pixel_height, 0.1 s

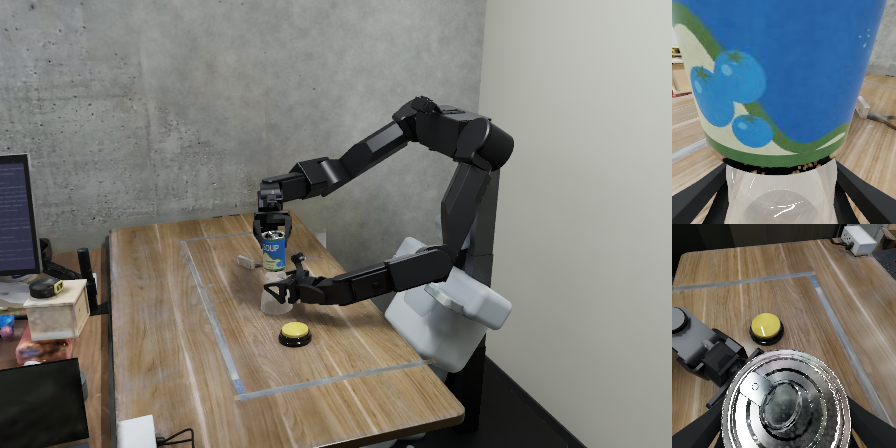R -176 667 1663, 12 56 -82, -99 0 -14, 65. L -179 790 1669, -88 6 47, 47 -2 88, 70. Camera 870, 0 34 94, 100 0 0

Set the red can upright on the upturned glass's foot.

R274247191501501500460 L275283078500501499459
